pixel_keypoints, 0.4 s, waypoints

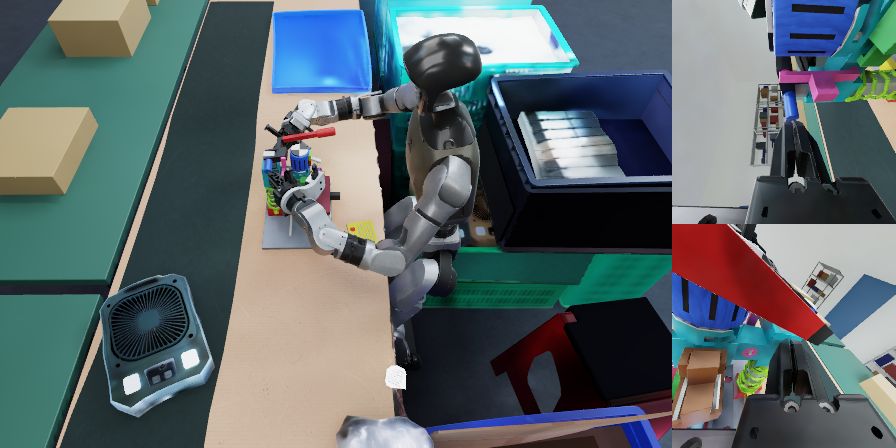R -151 -162 1100, -42 76 -49, -80 -57 -20, 0. L -145 -111 1019, -58 -59 57, 5 67 74, 0. Camera 948, 0 -61 -79

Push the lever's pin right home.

R463353504444406504437398504 L464474496438435497436425497
